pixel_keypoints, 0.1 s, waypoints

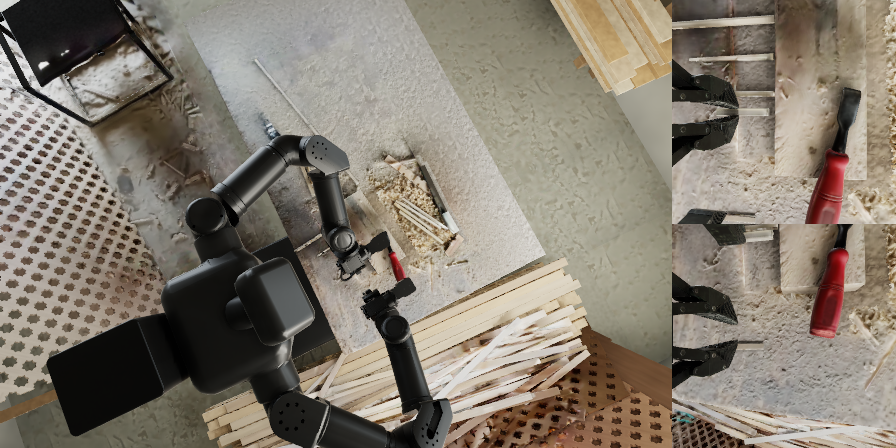R 124 269 1332, 0 14 99, 51 85 -12, 24. L 51 141 1364, 0 14 99, 54 83 -12, 10. Camera 1404, 0 -14 -99

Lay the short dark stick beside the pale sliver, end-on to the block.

R542624500535612500541628500 L516556508516562508513555507
